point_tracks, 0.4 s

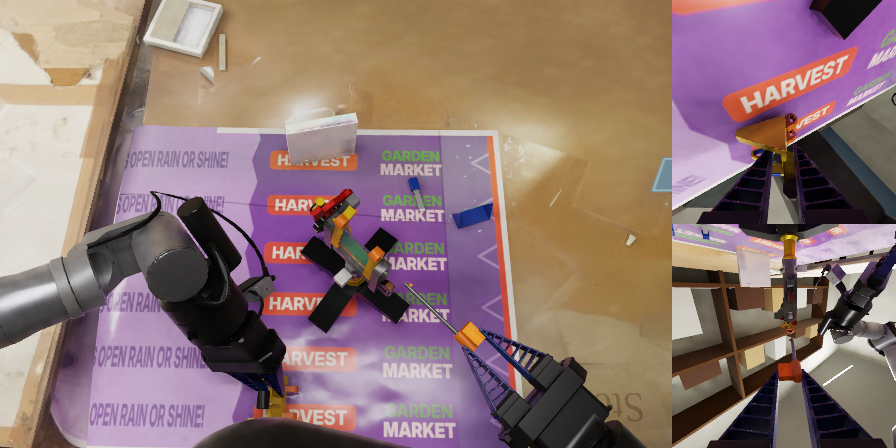R 163 139 637, -70 -65 30, -72 66 -23, 27. L -90 239 791, 40 71 59, 88 -12 -46, 25. Camera 862, 0 -34 -94
0: (561.4, 422.6, 0.602)
1: (490.0, 329.7, 0.642)
2: (463.5, 358.2, 0.632)
10: (230.7, 341.6, 0.721)
11: (286.3, 390.4, 0.781)
12: (260.5, 389.6, 0.802)

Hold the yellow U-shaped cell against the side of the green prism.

0: (561.2, 422.6, 0.601)
1: (482.3, 337.6, 0.639)
2: (471.0, 349.9, 0.635)
10: (230.7, 342.8, 0.722)
11: (278.9, 391.4, 0.788)
12: (267.4, 391.1, 0.797)
